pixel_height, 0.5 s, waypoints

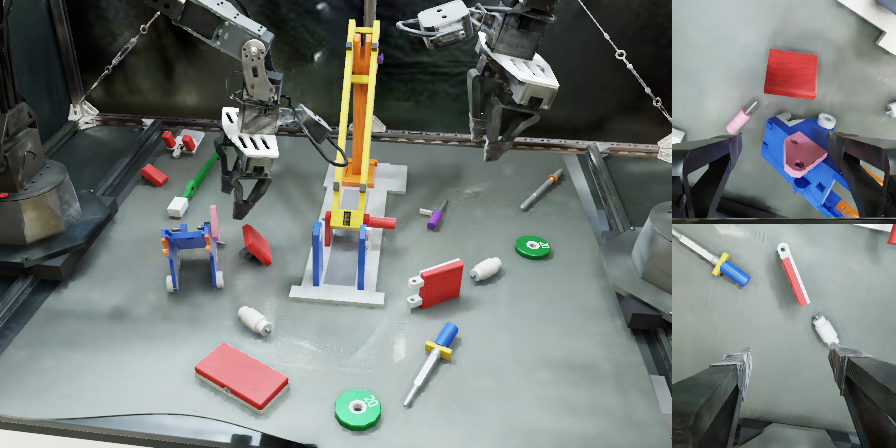R 170 337 663, -26 97 -1, -9 -1 100, 42. L -144 483 776, -18 98 -7, 35 0 -94, 65. Camera 587, 0 56 83, 100 0 0

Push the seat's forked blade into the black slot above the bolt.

R485143249500500500501 L246213082503514493501
